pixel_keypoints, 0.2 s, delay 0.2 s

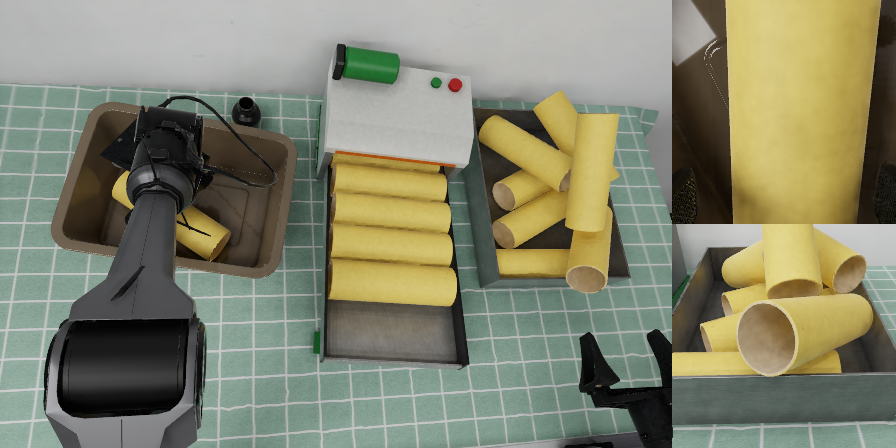R 392 160 647, -8 -82 57, 99 1 16, 100. L -241 -17 695, -31 34 89, 47 -75 46, 74. Camera 733, 17 -32 -93

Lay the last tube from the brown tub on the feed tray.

R828817500747678500825674500 L337434526357452523316524520
